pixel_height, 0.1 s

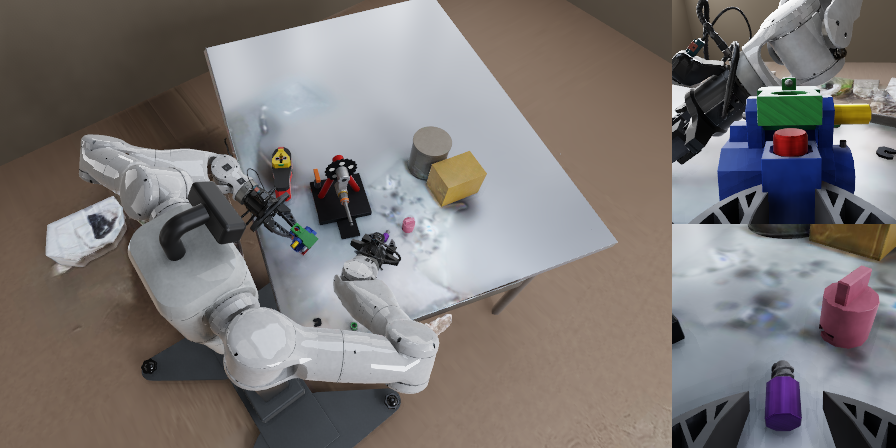R 142 1179 629, 40 50 77, 89 0 -46, 40. L -122 1080 605, 76 25 -60, -63 4 -78, 25. Camera 1199, 0 86 51, 100 0 0

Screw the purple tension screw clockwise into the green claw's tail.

R383241019500500500501 L293232119500500500475
